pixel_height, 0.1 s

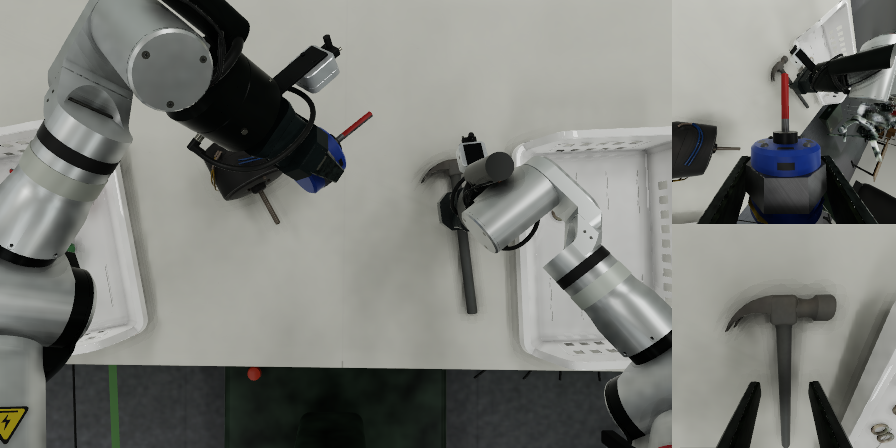R 219 842 32, 0 100 0, 99 0 13, 49. L -38 593 87, 52 81 -27, 64 -58 -50, 70. Camera 896, -1 100 1, 100 1 0

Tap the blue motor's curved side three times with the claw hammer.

R462213025500500500501 L309158303500500500485
